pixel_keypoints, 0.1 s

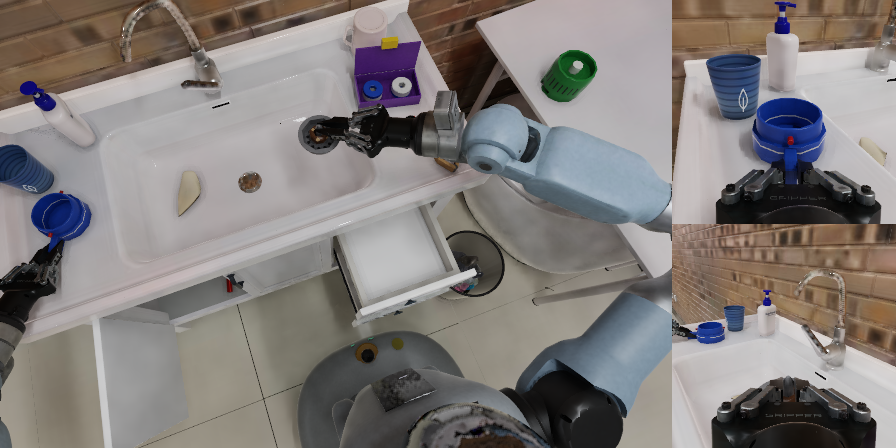R -27 -176 686, -92 -15 36, 26 -92 28, 13. L -570 41 769, 1 -73 69, 100 1 0, 14. Camera 1339, 0 -30 -95

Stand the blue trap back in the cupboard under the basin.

R549363500484364503487349498 L182603477222526479212526479
